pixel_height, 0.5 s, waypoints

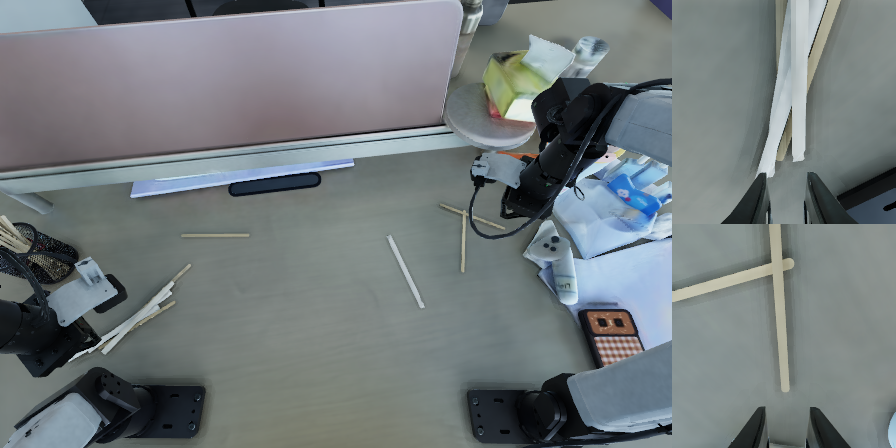R 323 487 272, 1 100 3, 47 -3 88, 19. L -396 494 48, -3 100 2, 79 3 -62, 19. Camera 554, 0 90 44, 100 1 0

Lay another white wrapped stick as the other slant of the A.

R502219035495497501501 L100343034497501498501
